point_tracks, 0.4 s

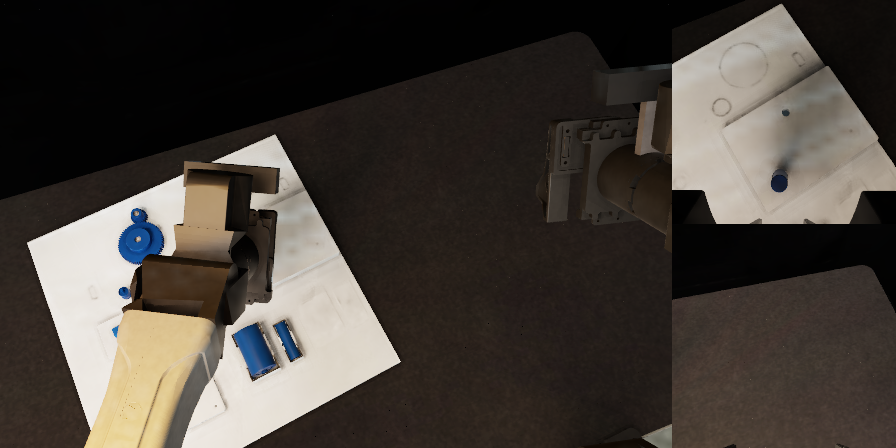R 263 -38 619, -10 -36 93, 99 -11 6, 73. L -110 67 683, 3 -13 99, 100 8 -2, 31. Camera 756, 1 -37 -93
0: (640.9, 230.6, 0.508)
1: (534.2, 194.2, 0.616)
2: (616.3, 185.3, 0.622)
10: (222.9, 306.7, 0.564)
11: (266.4, 281.2, 0.683)
12: (224.6, 277.6, 0.684)

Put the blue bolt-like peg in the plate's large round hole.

0: (641.1, 230.7, 0.508)
1: (534.3, 194.4, 0.616)
2: (616.4, 185.3, 0.622)
10: (222.3, 301.2, 0.577)
11: (265.9, 277.5, 0.695)
12: (224.8, 273.3, 0.696)
